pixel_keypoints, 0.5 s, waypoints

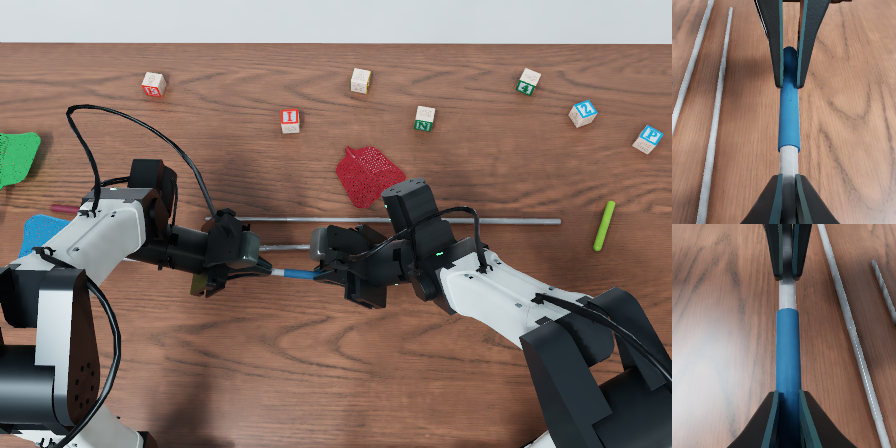R -19 72 836, -81 17 57, 6 -93 37, 12. L -104 63 831, 85 26 47, -6 92 -40, 9. Camera 893, -2 -41 -91

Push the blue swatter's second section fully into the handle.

R558560505486588507487567502 L332522469414583464418528477
